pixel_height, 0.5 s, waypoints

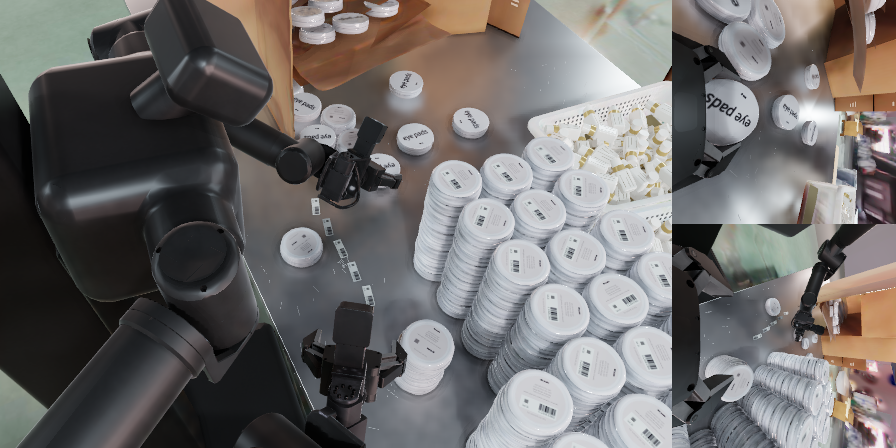R 36 795 380, 13 57 81, 99 0 -15, 107. L 116 995 910, 50 59 63, 78 0 -62, 90. Camera 1016, 0 80 60, 100 -1 0

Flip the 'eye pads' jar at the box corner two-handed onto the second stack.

R357338220500500501499 L385156060501501499464
